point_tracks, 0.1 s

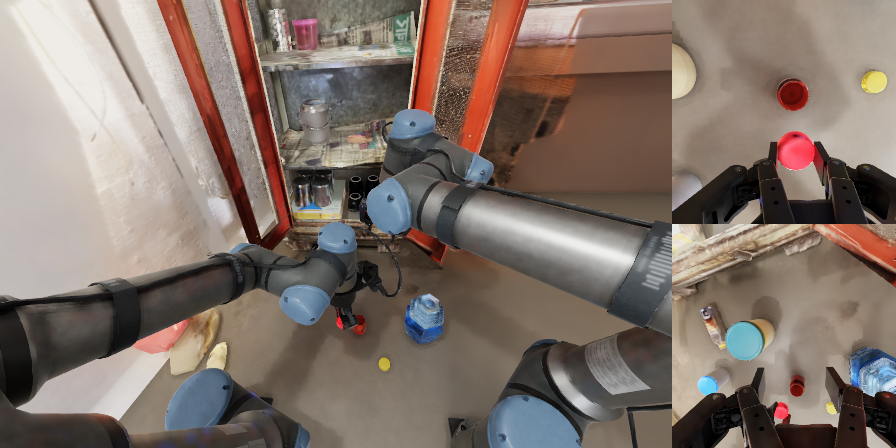R 121 29 681, -6 68 73, 93 31 -22, 59. L 19 261 694, 6 76 64, 41 57 -71, 36. Camera 744, -6 -76 -65
0: (390.6, 201.5, 0.594)
1: (366.9, 230.3, 0.690)
2: (395.3, 239.7, 0.672)
10: (341.0, 293.5, 0.617)
11: (347.6, 328.1, 0.674)
12: (338.8, 311.0, 0.714)

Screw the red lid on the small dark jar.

0: (390.6, 201.3, 0.594)
1: (366.8, 230.2, 0.690)
2: (395.5, 239.7, 0.672)
10: (349.6, 291.7, 0.627)
11: (352.3, 320.3, 0.697)
12: (349.1, 314.3, 0.711)
